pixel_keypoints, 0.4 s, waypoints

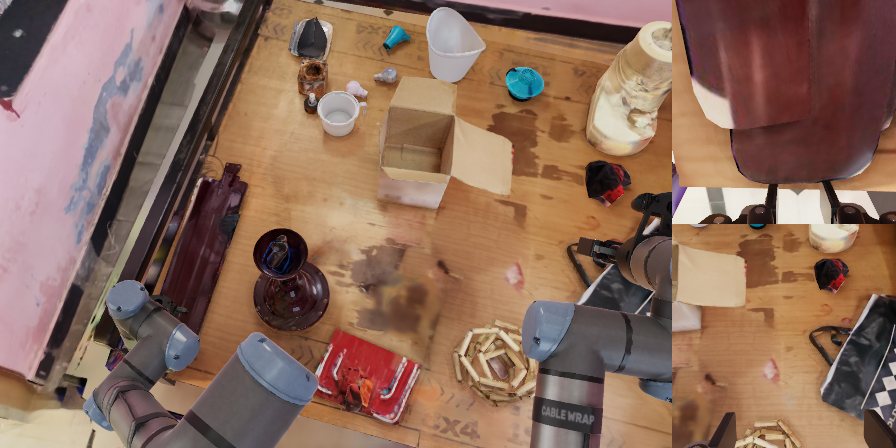R 463 48 963, 12 -3 99, 97 23 -11, 87. L -406 333 1328, -5 63 78, 98 20 -10, 31. Camera 1363, 0 -43 -90

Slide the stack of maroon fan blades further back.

R806553500744532500812556500 L319657512341699511317691512
